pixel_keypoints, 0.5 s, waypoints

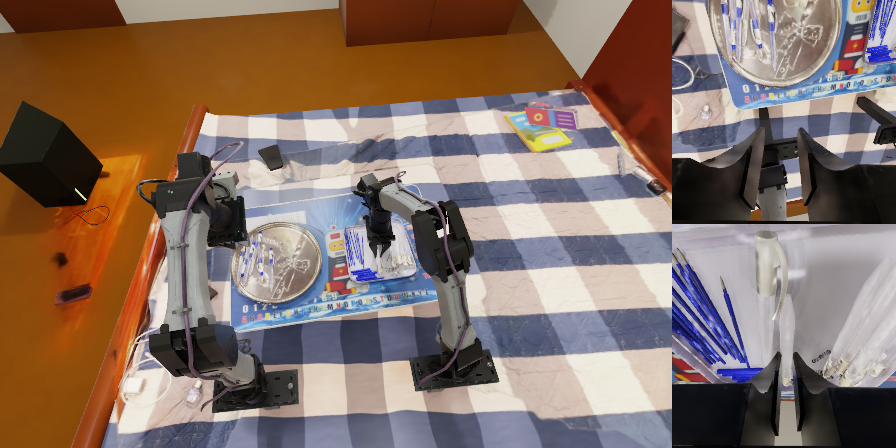R 126 86 1080, 0 58 82, 100 -4 3, 10. L -221 41 817, 17 20 97, 98 -14 -14, 33. Camera 981, -2 -53 -85

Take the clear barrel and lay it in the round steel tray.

R545498454526532453533533457 L409515590450531556435537567
